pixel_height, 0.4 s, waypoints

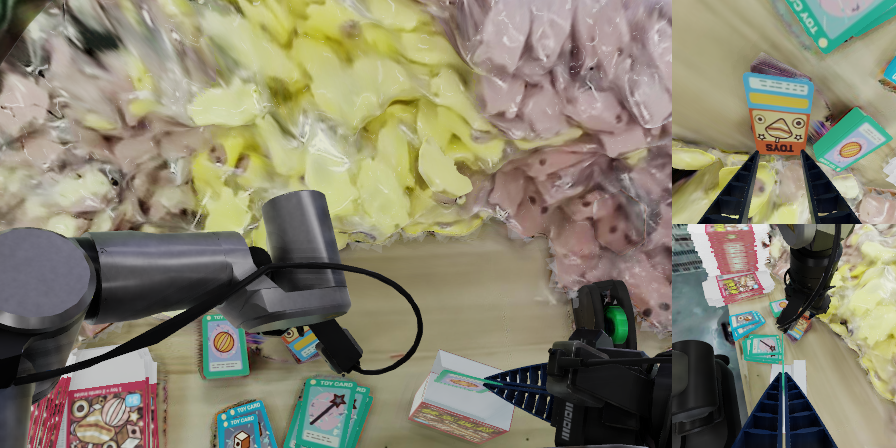R 161 637 113, -73 64 24, 25 -7 96, 1. L -69 842 257, -12 99 12, -72 0 -69, 41. Camera 906, 0 91 41, 100 0 0

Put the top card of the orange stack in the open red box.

R510388268494506498499 L286306065500500500499
